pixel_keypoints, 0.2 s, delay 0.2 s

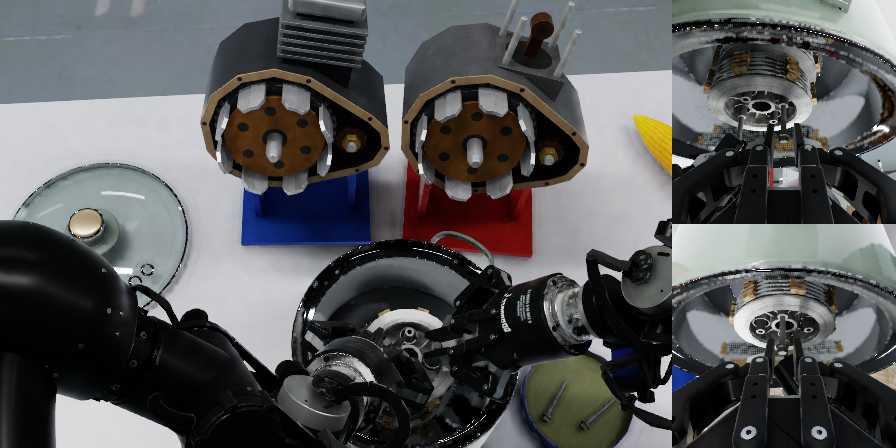R 106 126 803, -61 29 74, -13 88 -46, 20. L 52 124 807, 30 -11 95, -87 -45 22, 21. Camera 902, 0 -46 -89

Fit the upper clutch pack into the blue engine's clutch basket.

R691623515598657503603705505 L517728500530662501569693499
